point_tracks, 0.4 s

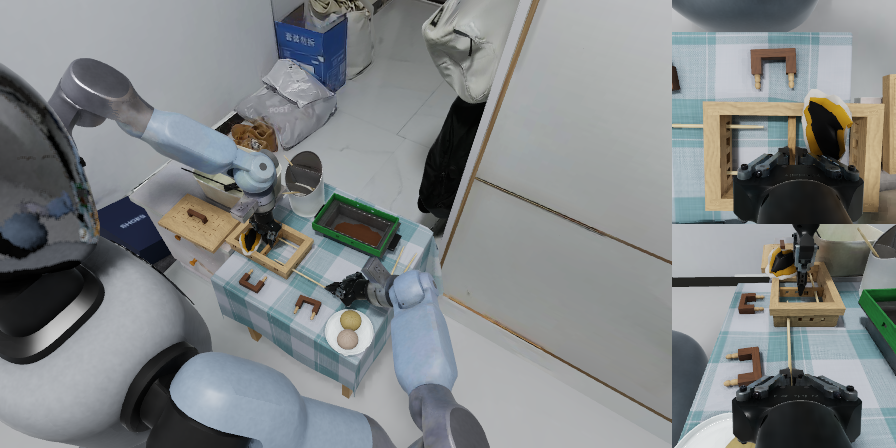R -23 172 1112, -64 9 76, 53 -66 53, 4. L -191 62 1202, 0 62 78, -85 -41 33, 10. Camera 1001, 0 -62 -78
0: (358.1, 289.3, 1.021)
1: (325.1, 291.2, 1.105)
2: (329.9, 284.6, 1.118)
10: (264.6, 219.4, 1.108)
11: (266.1, 243.1, 1.207)
12: (274.2, 247.5, 1.197)

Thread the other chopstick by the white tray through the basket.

0: (346.0, 282.9, 1.031)
1: (314.5, 284.8, 1.116)
2: (318.6, 279.4, 1.127)
10: (264.5, 219.4, 1.108)
11: (267.4, 243.9, 1.205)
12: (272.8, 246.9, 1.198)
